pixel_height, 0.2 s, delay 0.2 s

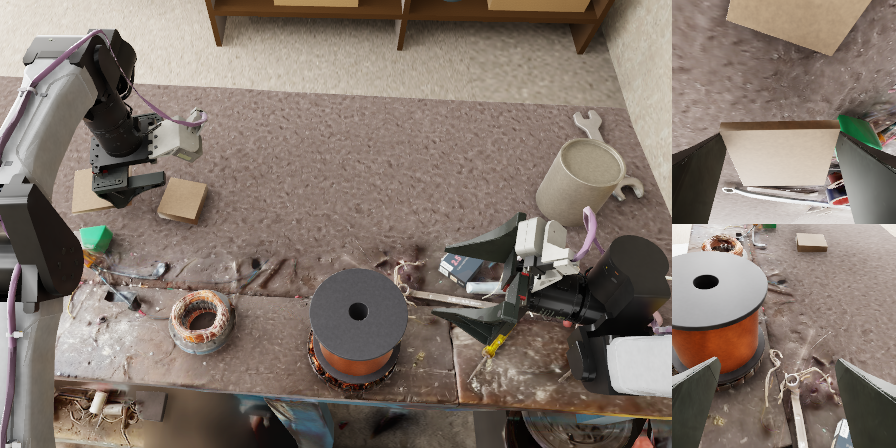R 143 580 295, -96 2 29, 29 -8 95, 87. L -345 637 502, 3 100 7, 18 6 -98, 81. Camera 715, 0 84 55, 100 0 0

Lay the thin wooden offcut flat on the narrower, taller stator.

L129191093495491500481
